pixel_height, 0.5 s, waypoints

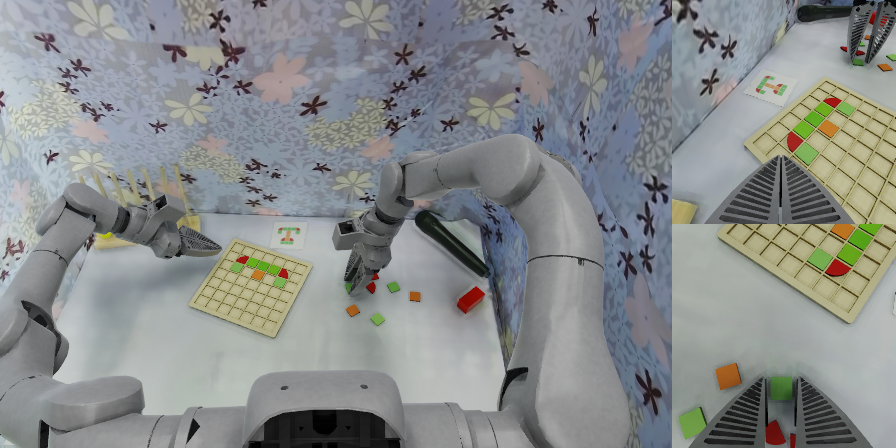R 55 979 663, -26 96 -6, -25 0 97, 32. L -276 946 736, 65 72 26, 37 1 -93, 0. Camera 998, 1 75 66, 100 -2 0

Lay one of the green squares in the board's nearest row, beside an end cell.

R352284017500501500501 L216249053
